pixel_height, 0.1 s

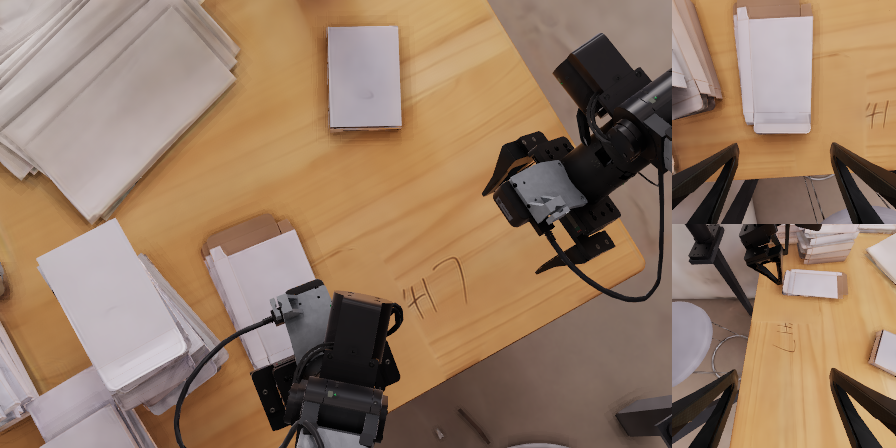R 196 1128 231, -57 72 -39, -53 4 85, 98. L -20 1193 91, -16 95 27, 92 5 39, 97. Camera 1264, 0 98 20, 100 0 0

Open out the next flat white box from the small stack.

R521227136500500500501 L314359084506496497501
